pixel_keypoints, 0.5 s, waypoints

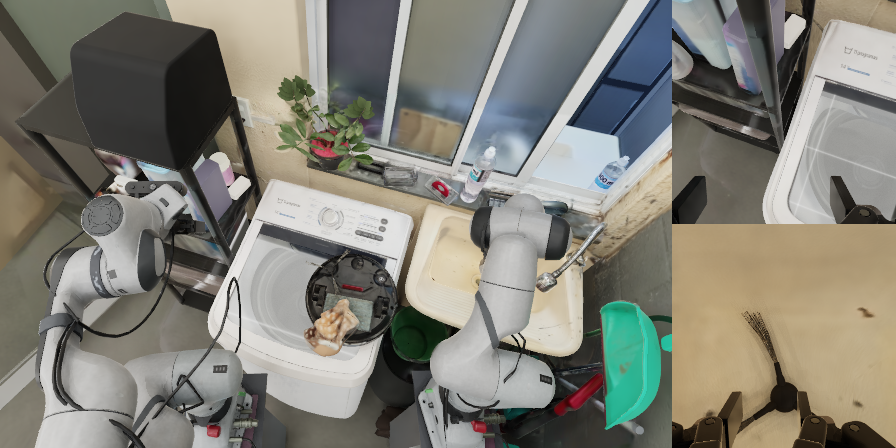R 687 211 1518, 43 58 69, -31 81 -49, 42. L -392 13 987, -2 7 100, 100 -1 2, 88. Camera 1438, 1 -53 -85

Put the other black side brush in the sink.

R660520369662538382661557383
